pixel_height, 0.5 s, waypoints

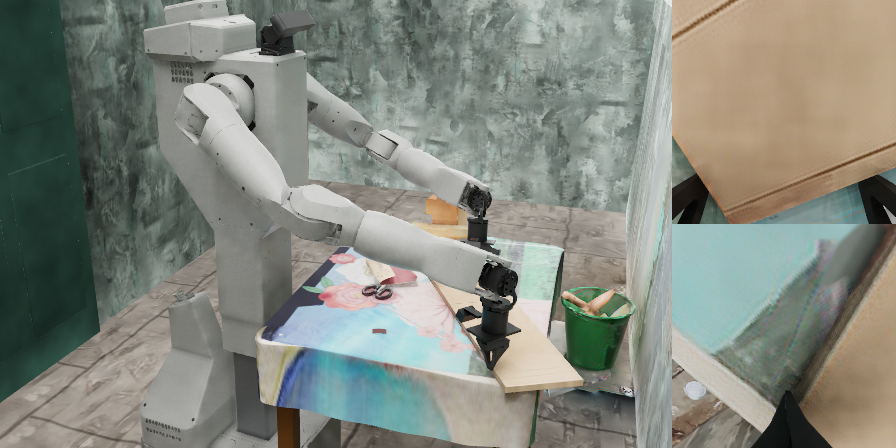R 347 860 1434, -2 100 -1, 85 2 52, 0. L 411 868 1978, -3 98 -20, -95 3 31, 90. Base. Head 0 54. Camera 883, 0 34 94, 100 0 0

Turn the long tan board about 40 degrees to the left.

R495363027499497500500 L472268022500498502499
